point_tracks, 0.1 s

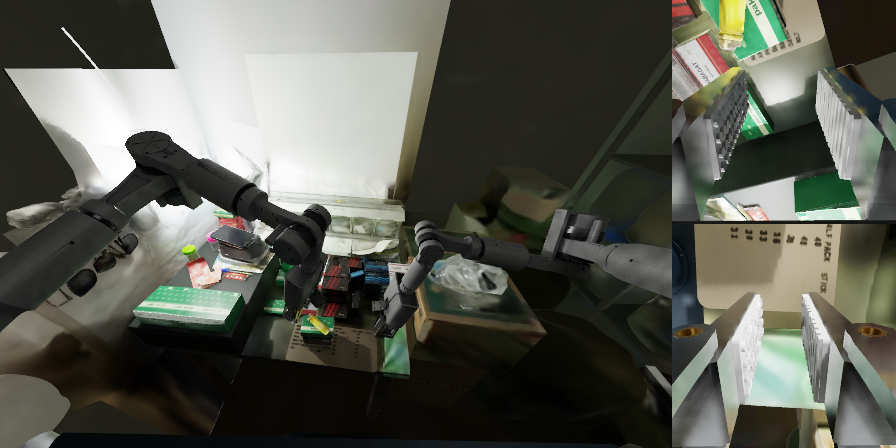R 128 310 630, -21 78 58, 8 -58 81, 20. L -94 224 555, -20 72 67, -49 52 -70, 35. Base. Camera 716, 0 -81 -58
0: (394.7, 306.5, 0.560)
1: (380.2, 336.2, 0.614)
2: (379.0, 322.9, 0.646)
10: (304.2, 286.2, 0.475)
11: (293.0, 319.3, 0.536)
12: (305.9, 302.2, 0.575)
base: (0.000, 0.000, 0.000)

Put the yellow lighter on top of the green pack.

0: (394.7, 306.5, 0.560)
1: (380.2, 336.4, 0.613)
2: (379.0, 322.7, 0.647)
10: (300.2, 284.6, 0.477)
11: (290.0, 318.7, 0.537)
12: (303.2, 301.1, 0.577)
